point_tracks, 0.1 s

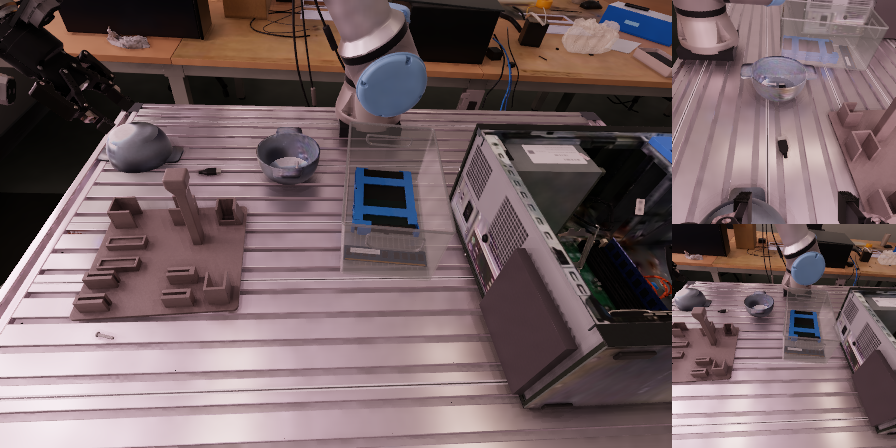R -375 -186 626, 63 57 54, -1 69 -72, 72. Camera 466, 5 -68 -73
0: (44.2, 59.1, 0.562)
1: (129.3, 103.4, 0.659)
2: (105.3, 129.3, 0.593)

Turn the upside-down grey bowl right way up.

0: (10.9, 63.6, 0.591)
1: (100.3, 99.2, 0.684)
2: (76.2, 124.9, 0.619)
